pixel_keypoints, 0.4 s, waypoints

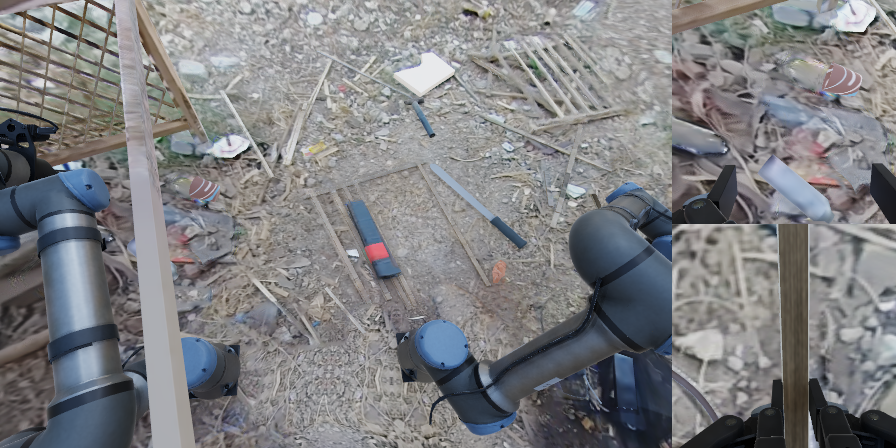R 918 126 1093, 0 48 88, 100 -1 1, 18. L -605 -96 809, -3 0 100, 100 -4 3, 87. Camera 1092, -1 -48 -88

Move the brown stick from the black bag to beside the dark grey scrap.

R757460561731490554736487557
